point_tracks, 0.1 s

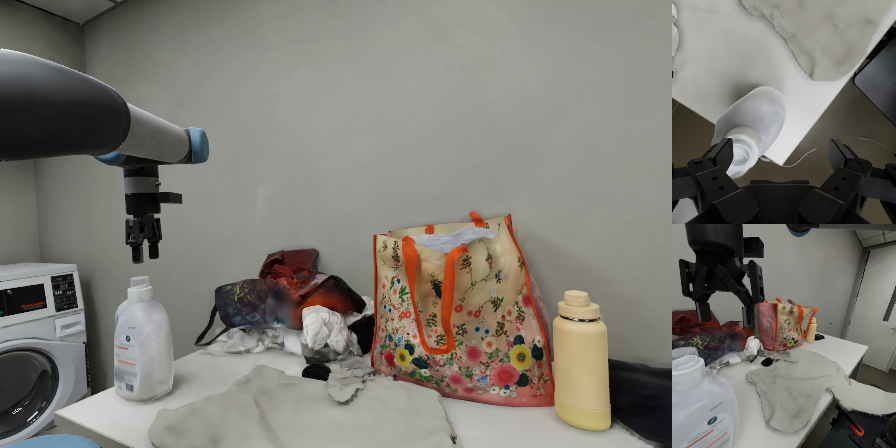R -459 84 886, 5 100 3, 9 2 -100, 85. Camera 440, -5 -100 -3
0: (143.6, 209.0, 0.883)
1: (155.1, 256.1, 0.938)
2: (136.8, 261.1, 0.834)

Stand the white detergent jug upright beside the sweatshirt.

0: (128.8, 208.5, 0.924)
1: (141.1, 253.6, 0.980)
2: (121.1, 258.1, 0.875)
